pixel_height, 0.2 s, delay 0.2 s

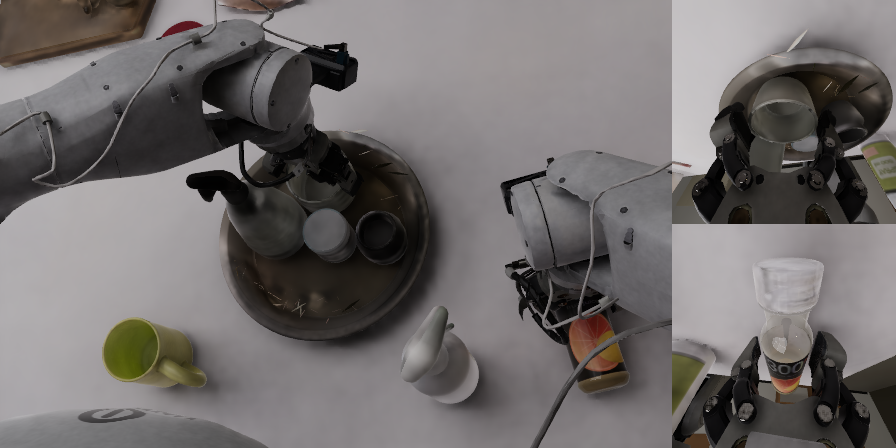R 57 841 168, 2 100 -8, 98 0 21, 69. L -237 801 336, 0 100 0, 89 0 -46, 90. Camera 859, -25 92 31, 97 26 0

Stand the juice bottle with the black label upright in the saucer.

R575298017500500500463 L322175054501500500512
